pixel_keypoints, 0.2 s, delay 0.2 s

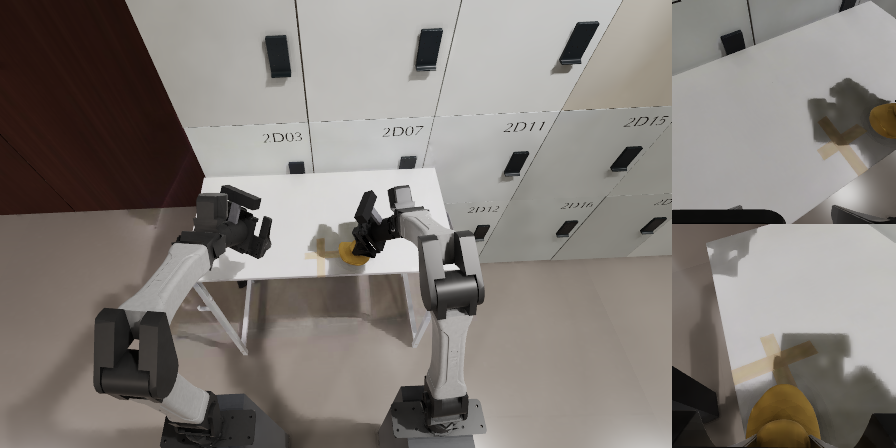R 63 66 1069, -76 20 62, 32 -71 62, 38. L -204 42 975, 39 -16 91, 88 37 -31, 74. Camera 987, -3 -57 -82

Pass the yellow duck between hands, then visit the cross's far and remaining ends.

R548500530512530517510521494 L416529605461549564446512582
